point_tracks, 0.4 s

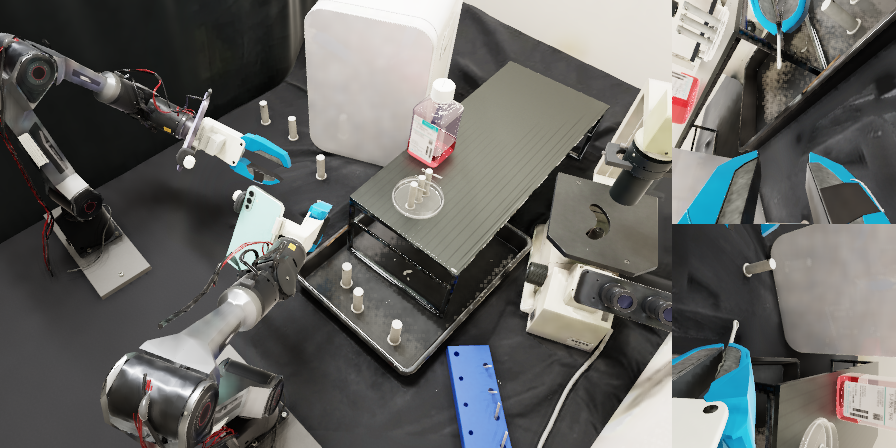R -24 -21 994, 25 -39 89, 39 -80 -46, 2. L -113 -109 1071, 89 45 13, -46 78 42, 30. Camera 904, 0 -62 -79
0: (304.5, 238.8, 0.888)
1: (321.2, 217.8, 0.999)
2: (325.6, 208.6, 0.989)
10: (229.0, 144.9, 1.056)
11: (276.8, 181.7, 1.082)
12: (286.7, 161.7, 1.061)

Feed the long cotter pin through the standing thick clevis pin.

0: (307.7, 233.3, 0.910)
1: (306.2, 204.9, 1.017)
2: (310.9, 197.0, 1.008)
10: (226.3, 146.2, 1.043)
11: (274.9, 183.2, 1.067)
12: (284.2, 163.4, 1.041)
